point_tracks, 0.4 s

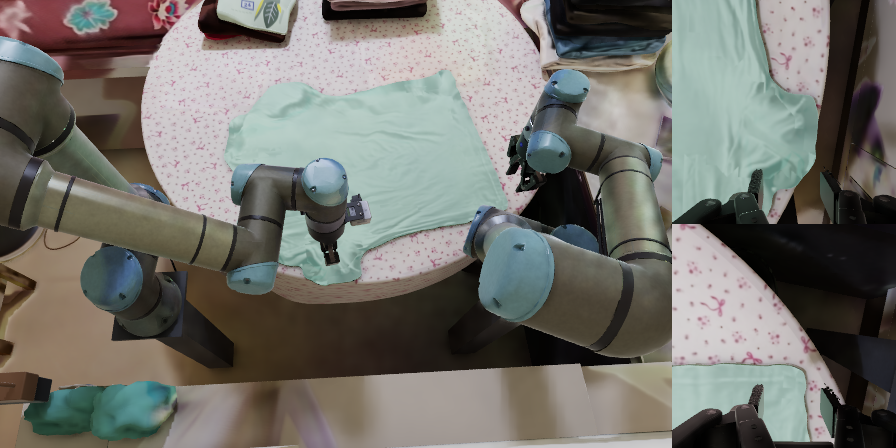R 441 -107 1162, 2 49 87, 22 85 -48, 50. L -20 52 1056, 0 41 91, 22 89 -40, 49. Camera 1122, -1 -41 -91
0: (533.1, 149.3, 1.058)
1: (510.6, 168.9, 1.179)
2: (522.1, 191.8, 1.145)
10: (325.9, 225.6, 0.947)
11: (330.4, 261.9, 1.042)
12: (323.8, 233.5, 1.070)

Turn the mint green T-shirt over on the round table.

0: (530.4, 155.2, 1.066)
1: (508.4, 174.1, 1.187)
2: (519.8, 196.9, 1.154)
10: (333.2, 233.5, 0.965)
11: (337.0, 268.5, 1.061)
12: (330.4, 240.3, 1.089)
